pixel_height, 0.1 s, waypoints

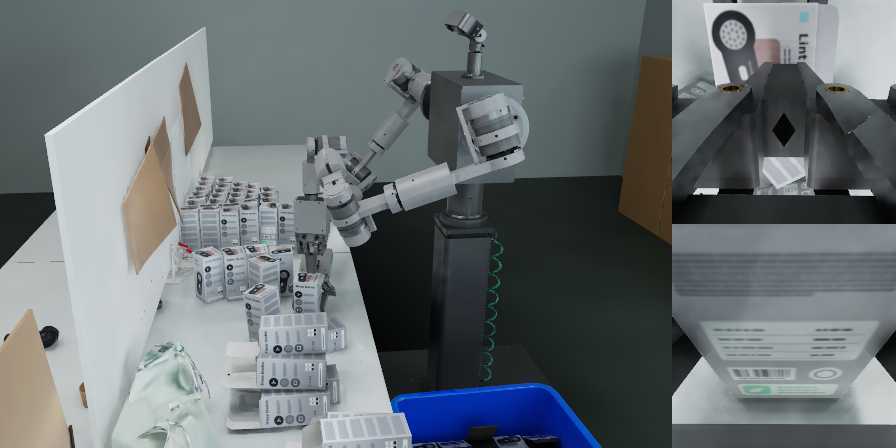R -80 883 1700, -13 54 -83, -99 0 15, 69. L -69 745 1684, -1 100 0, 99 1 -16, 0. Camera 935, 0 34 94, 100 0 0

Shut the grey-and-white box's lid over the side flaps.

R308308054500500500496 L312266195499499499500
